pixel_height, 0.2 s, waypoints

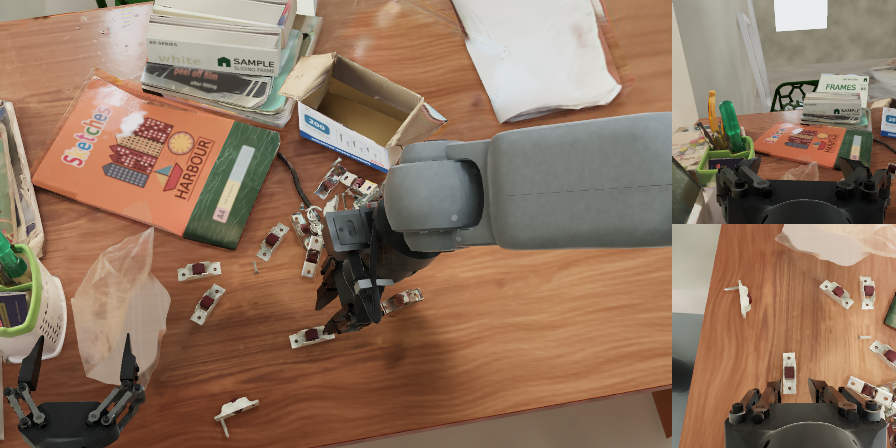R -14 957 312, -34 94 -8, -25 0 97, 32. L -263 860 257, -4 27 96, 100 4 4, 89. Camera 1006, 0 91 41, 100 0 0

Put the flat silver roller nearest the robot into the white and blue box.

R318330027500500499496
